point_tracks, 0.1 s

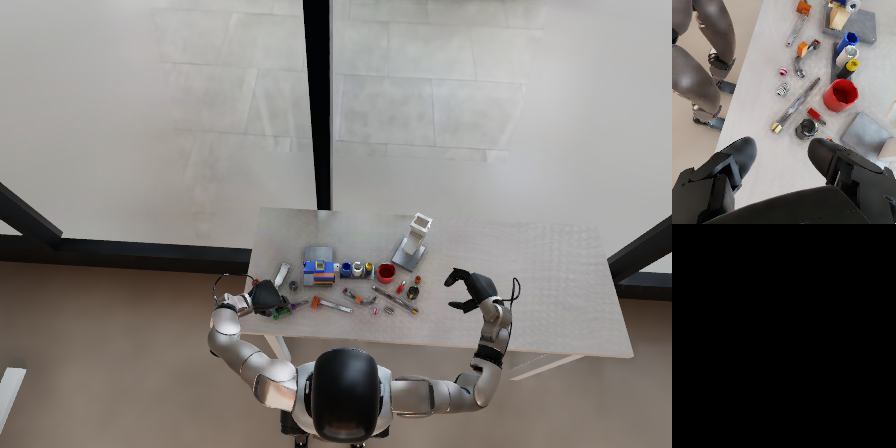R 314 191 1112, -64 33 69, -13 -93 33, 41, tips -13 58 129, -14 108 127, -47 42 59. L -191 264 1240, 6 55 83, 94 -31 14, 12, tips 5 74 122, 6 93 128, 45 42 56. Camera 1254, 1 -48 -88
0: (490.0, 283.4, 1.029)
1: (453.0, 304.7, 1.102)
2: (448.0, 282.6, 1.122)
3: (-0.013, 0.058, 0.129)
4: (-0.014, 0.108, 0.127)
5: (-0.047, 0.042, 0.059)
10: (265.7, 294.4, 1.140)
11: (278.6, 308.6, 1.242)
12: (268.5, 312.2, 1.237)
13: (0.005, 0.074, 0.122)
14: (0.006, 0.093, 0.128)
15: (0.045, 0.042, 0.056)

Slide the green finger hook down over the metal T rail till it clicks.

0: (489.9, 283.4, 1.029)
1: (452.8, 304.3, 1.102)
2: (448.1, 283.0, 1.122)
10: (265.2, 292.4, 1.133)
11: (276.1, 307.6, 1.235)
12: (269.8, 310.0, 1.231)
